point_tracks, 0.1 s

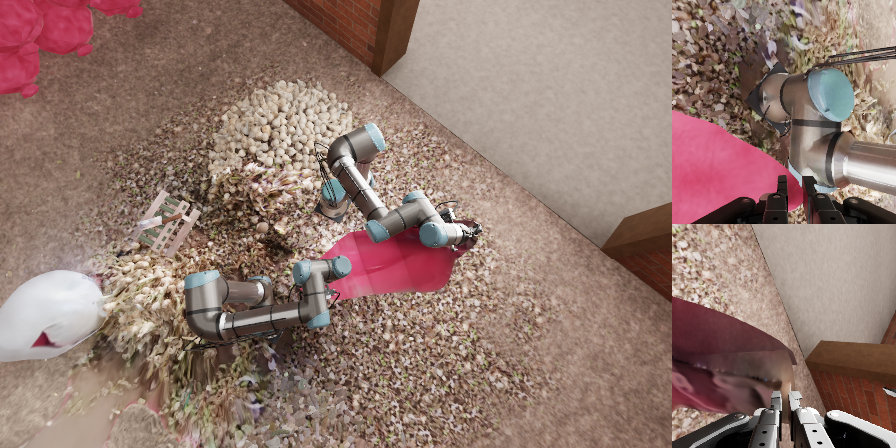R 494 36 1236, 69 1 73, 68 -36 -64, 9. L -143 252 1403, -54 35 77, -81 5 -59, 16. Camera 1927, 0 -25 -97
0: (458.4, 234.4, 1.149)
1: (469.0, 235.4, 1.245)
2: (476.4, 232.7, 1.227)
10: (315.4, 278.8, 1.311)
11: (297.3, 286.0, 1.393)
12: (304.9, 284.6, 1.414)

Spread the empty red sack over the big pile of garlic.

0: (454.4, 236.7, 1.146)
1: (467.1, 237.8, 1.238)
2: (472.3, 236.2, 1.225)
10: (311.1, 274.8, 1.313)
11: (294.8, 281.2, 1.401)
12: (299.1, 280.7, 1.412)
